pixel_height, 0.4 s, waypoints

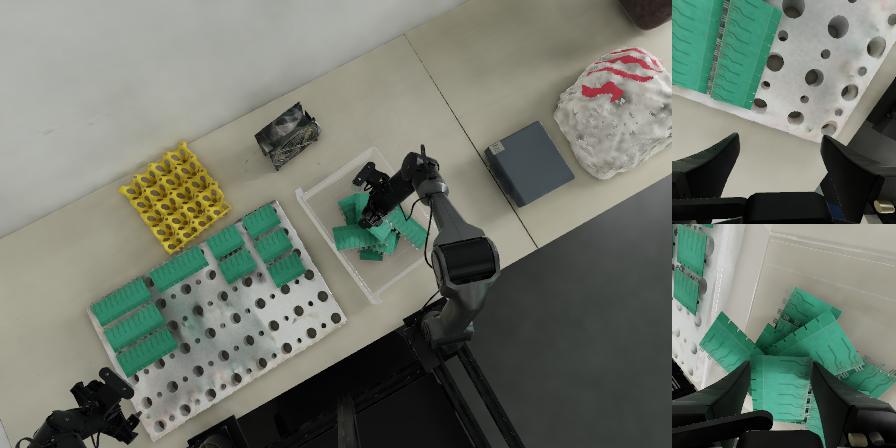R 86 1037 185, -41 87 -29, 50 48 72, 59. L -468 983 -245, 1 100 -1, 78 -1 -63, 82. Camera 1111, 0 99 15, 100 0 0

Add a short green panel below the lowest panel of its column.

R365215133510511507489 L121403128500500500499
